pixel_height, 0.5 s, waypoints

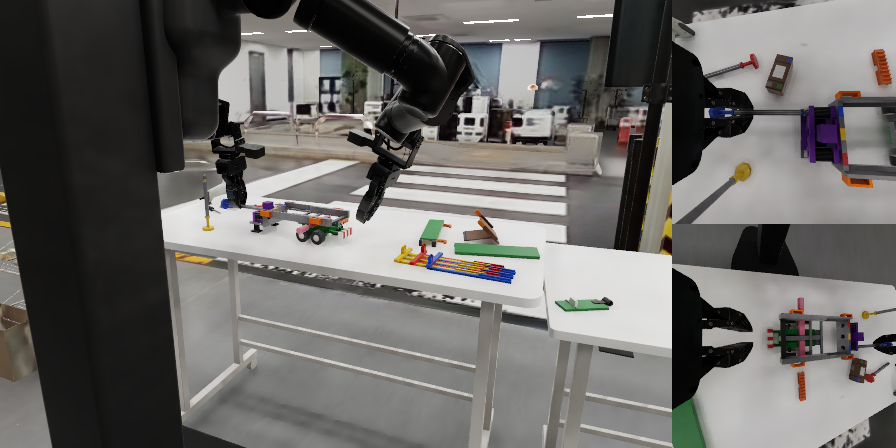R 76 327 1242, -36 91 21, 50 0 86, 20. L -313 356 1506, 10 98 14, -48 17 -86, 11. Camera 412, 0 27 96, 100 0 0

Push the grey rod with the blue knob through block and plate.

R364216085500500500501 L241204057500501500489
